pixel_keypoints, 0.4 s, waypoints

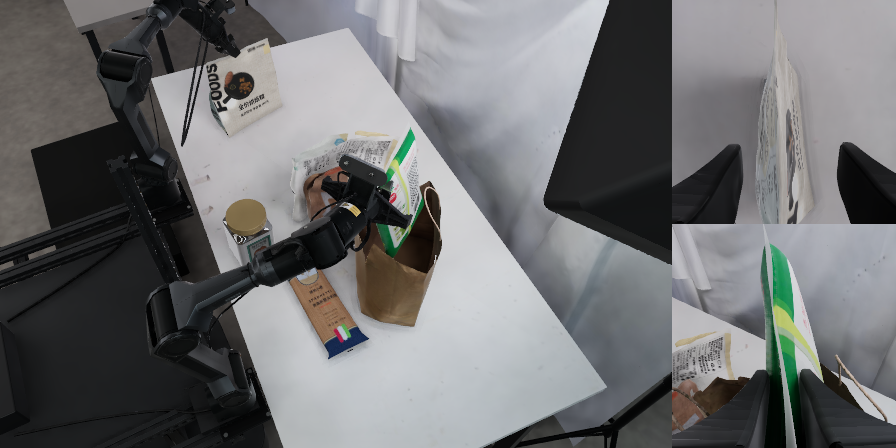R 83 -69 998, 47 -44 76, 86 43 -28, 14. L -285 -477 1513, 41 26 88, 58 66 -47, 49. Camera 1217, 0 -59 -81

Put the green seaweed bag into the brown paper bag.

R536508564554469564563476569 L397241445431293443419266449
